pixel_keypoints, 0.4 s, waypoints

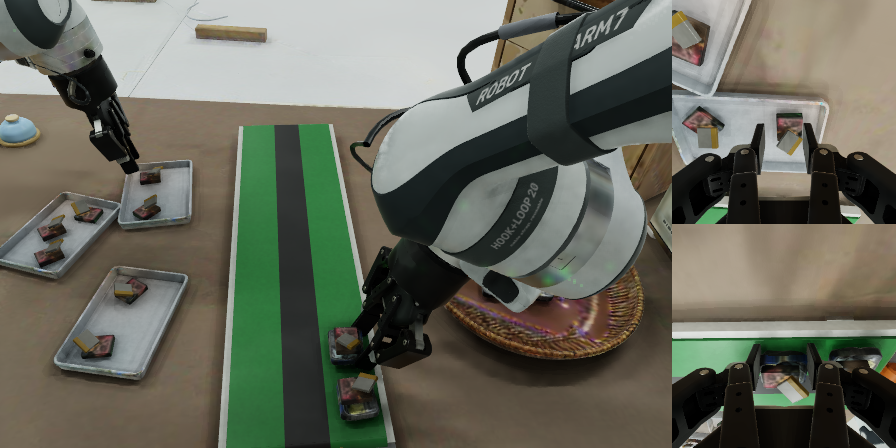R 31 134 575, -45 71 55, 10 65 -75, 42. L -322 -101 810, 19 70 68, -25 -64 73, 34. Camera 516, 3 -75 -66

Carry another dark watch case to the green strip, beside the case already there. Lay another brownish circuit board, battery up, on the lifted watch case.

R584576504522638514531724495 L255303505296388507294418503
